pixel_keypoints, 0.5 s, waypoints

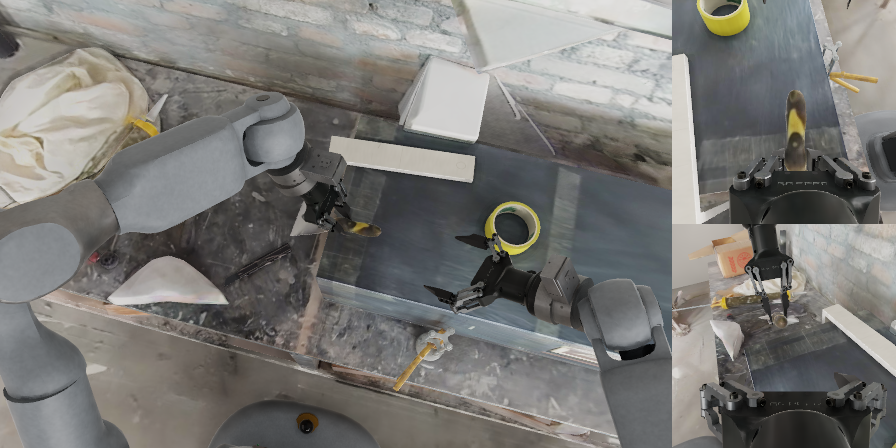R 173 62 993, -70 -22 68, 56 -76 34, 102. L 17 2 1061, 39 43 81, -38 88 -28, 26. Camera 1327, 0 -30 -95

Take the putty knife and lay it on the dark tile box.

R594497462537555494564459487 L482455500508509504511495497
